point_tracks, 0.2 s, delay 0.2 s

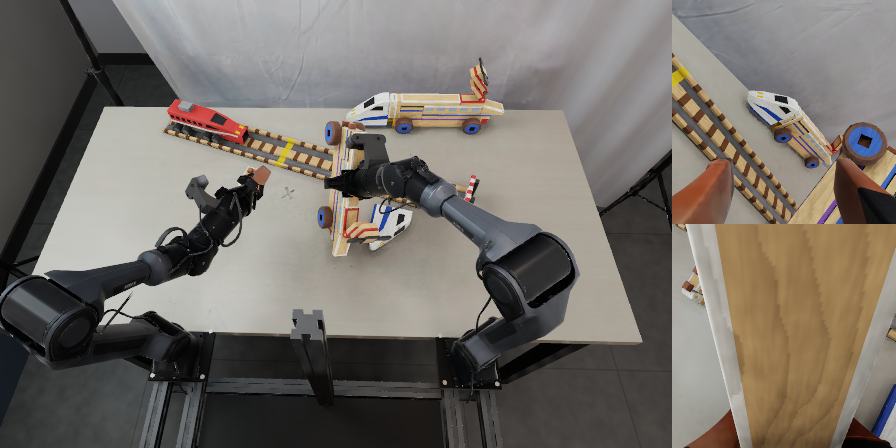R 28 -85 883, -40 -2 92, 92 -5 40, 31. L -164 -94 857, 45 -69 58, 50 -34 -79, 57. Camera 903, -2 -50 -86
0: (376.3, 180.6, 0.772)
1: (338.2, 184.8, 0.872)
2: (359.7, 184.4, 0.893)
10: (222.7, 218.1, 0.788)
11: (264.2, 171.2, 0.826)
12: (251.2, 186.9, 0.888)

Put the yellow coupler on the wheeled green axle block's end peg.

0: (376.4, 180.6, 0.773)
1: (341.1, 184.7, 0.875)
2: (356.9, 184.5, 0.890)
10: (204.8, 218.1, 0.807)
11: (243.2, 173.3, 0.860)
12: (221.4, 184.1, 0.907)
